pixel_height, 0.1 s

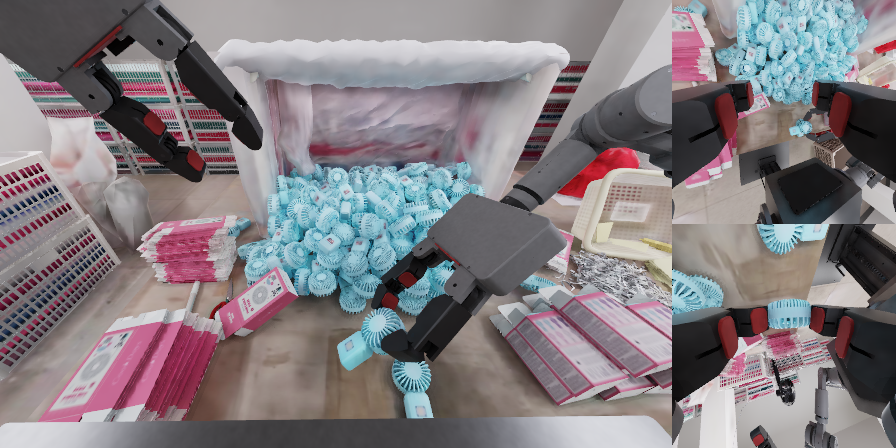R 89 397 238, -66 71 -25, 6 -28 -96, 45. L -192 128 388, 42 85 31, 90 -43 -4, 106. Base. Head 0 35. Camera 556, 0 58 82, 100 0 0

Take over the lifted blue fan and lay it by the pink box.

R383324160501496505489 L223153428500500500500 B500500500 E500499
